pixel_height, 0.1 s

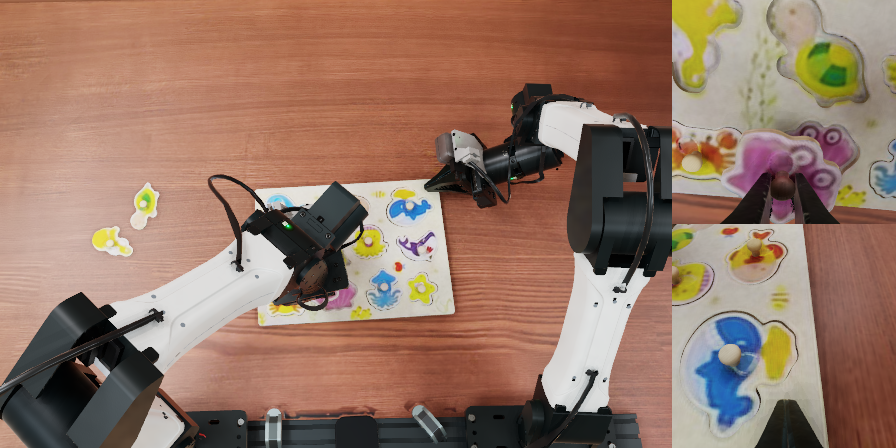R 146 859 363, -83 55 -7, -4 8 100, 0. L -39 820 198, 9 99 10, 97 -11 21, 10. Camera 880, -1 94 33, 100 1 0

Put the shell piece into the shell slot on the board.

R436199000494498489500 L331279059495469495490
